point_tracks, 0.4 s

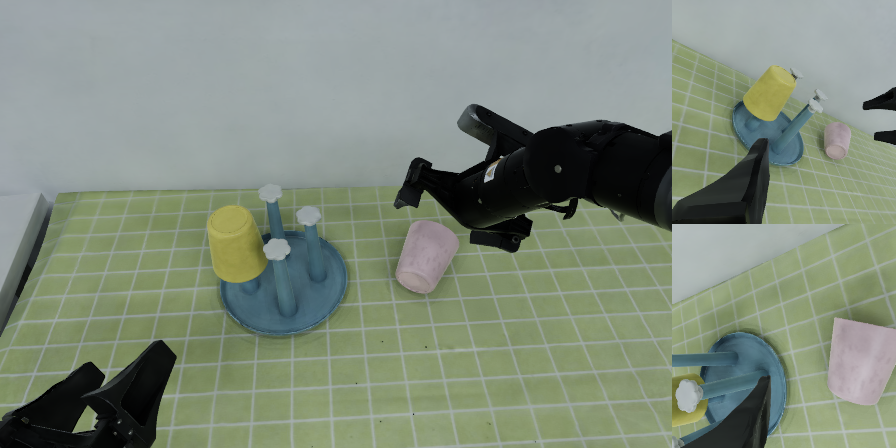R 129 -10 587, -29 20 93, 89 41 19, 100. L -178 120 395, 31 -55 77, 79 -30 -54, 100. Camera 575, -2 -67 -74
0: (502.6, 189.5, 0.475)
1: (398.8, 195.2, 0.575)
2: (482.8, 235.6, 0.598)
10: (-7.3, 520.6, 0.302)
11: (162.5, 358.7, 0.362)
12: (82.3, 379.5, 0.427)

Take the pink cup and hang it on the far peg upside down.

0: (496.5, 172.2, 0.525)
1: (406.8, 203.4, 0.626)
2: (488.7, 247.3, 0.625)
